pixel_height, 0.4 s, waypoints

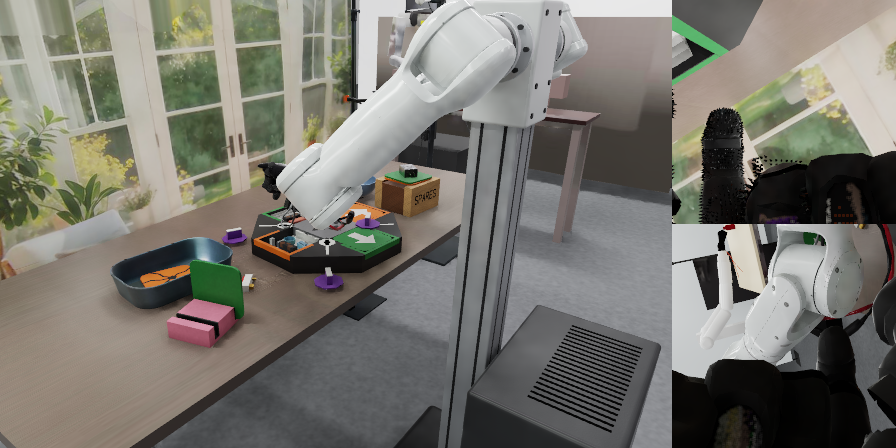R 106 279 1220, -62 76 -21, 8 33 94, 22, tips -6 -139 193, 4 -155 186, 0 -131 118, 8 -123 102, 20 -127 101. L -142 445 1241, -13 91 39, -72 -36 59, 27, tips -30 142 190, -14 168 184, -19 132 96, -3 134 89, 8 132 78. Camera 550, 0 38 92, 100 0 0

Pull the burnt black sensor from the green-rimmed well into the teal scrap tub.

R379140270500500500503i500500500r500500500l500500500 L296202085500499499502t500500500i500500500
